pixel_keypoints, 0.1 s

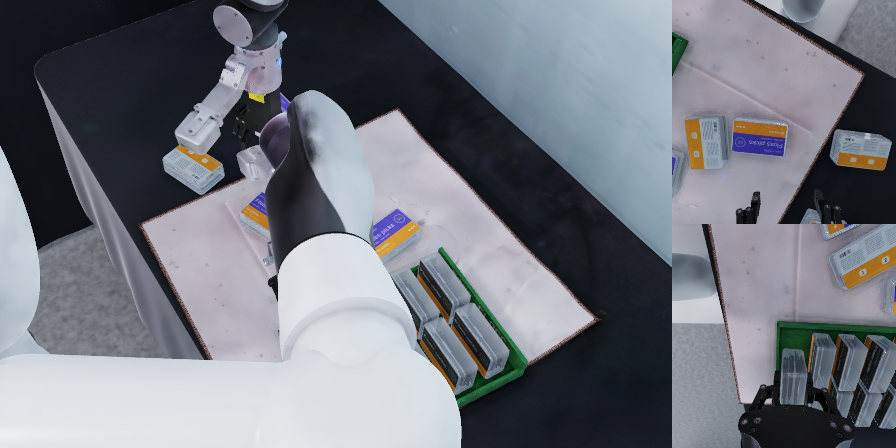R -35 95 953, -1 62 79, 89 -36 29, 29. L -101 -110 1145, 0 61 79, -87 -39 30, 69. Camera 932, 0 -61 -79

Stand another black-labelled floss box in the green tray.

R469536511465625514478616505 L426301500407374500459407499
